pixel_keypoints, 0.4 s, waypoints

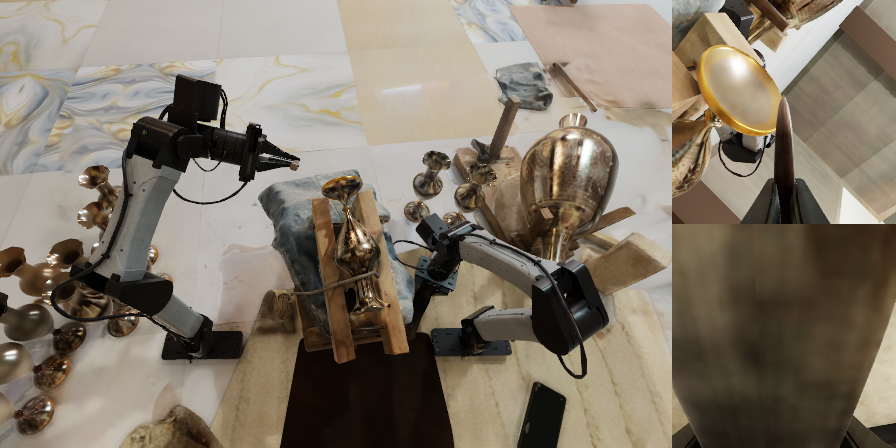R 245 176 926, -14 62 77, 92 38 -13, 44. L -83 -117 632, 94 17 29, 25 -93 -27, 8. Camera 942, 1 -51 -86

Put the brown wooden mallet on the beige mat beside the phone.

R643535383609558404623568414 L425408467492437449488452447
